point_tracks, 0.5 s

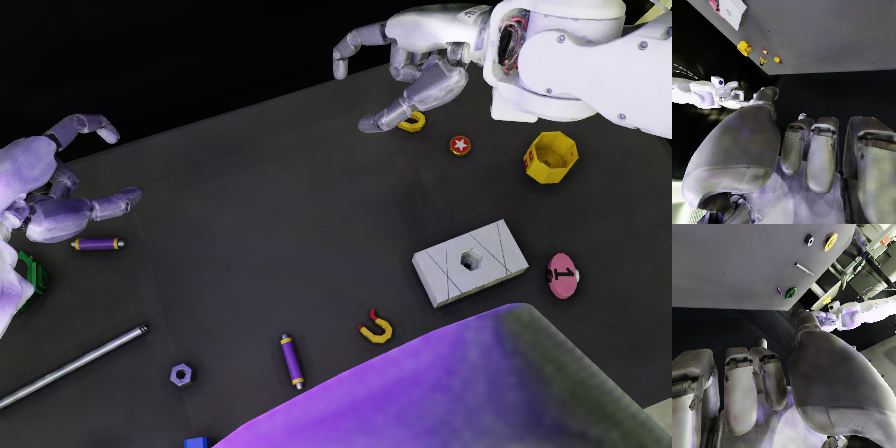R 28 -135 658, -67 53 51, 31 84 -45, 60, tips -36 -61 204, -34 -131 202, -14 -76 99, 6 -79 90, 22 -88 79. L -229 -55 633, 57 -5 82, -46 -84 27, 58, tips -50 64 199, -49 133 200, -18 73 100, 1 74 93, 22 80 85. Camera 789, 0 -38 -93
0: (446.2, 21.9, 0.597)
1: (349.6, 73.0, 0.676)
2: (374.0, 127.3, 0.640)
3: (-0.036, -0.061, 0.204)
4: (-0.034, -0.131, 0.202)
5: (-0.014, -0.076, 0.099)
6: (0.006, -0.079, 0.090)
7: (0.022, -0.088, 0.079)
10: (-0.1, 168.1, 0.535)
11: (103.9, 141.3, 0.644)
12: (131.1, 202.9, 0.623)
13: (-0.050, 0.064, 0.199)
14: (-0.049, 0.133, 0.200)
15: (-0.018, 0.073, 0.100)
16: (0.001, 0.074, 0.093)
17: (0.022, 0.080, 0.085)

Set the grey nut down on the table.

0: (440.9, -3.6, 0.560)
1: (361.8, 63.1, 0.659)
2: (397.1, 116.0, 0.632)
4: (-0.033, -0.130, 0.202)
10: (-8.6, 135.6, 0.495)
11: (91.2, 135.9, 0.615)
12: (102.9, 204.8, 0.596)
14: (-0.048, 0.132, 0.200)
